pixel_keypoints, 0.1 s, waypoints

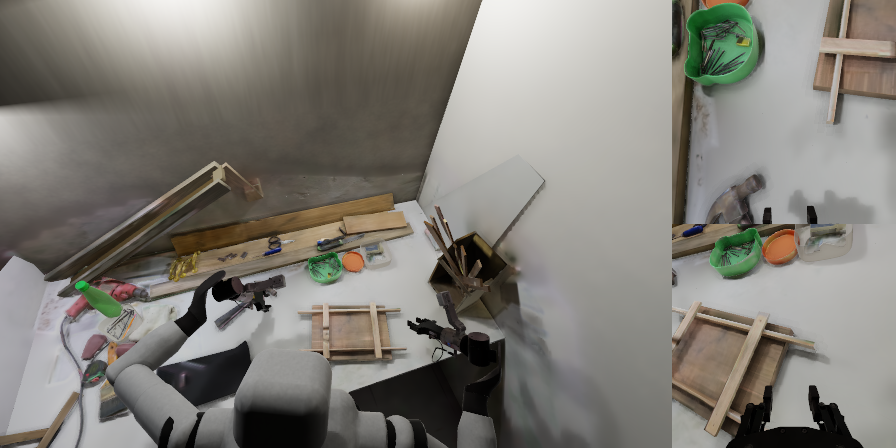R 288 357 1128, -51 -4 86, 86 -9 51, 37. L -271 300 1215, 32 37 87, 26 85 -45, 38. Camera 1232, 3 -62 -79

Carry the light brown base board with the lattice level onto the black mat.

R602659509570647507579644504 L422610492439627494439610489
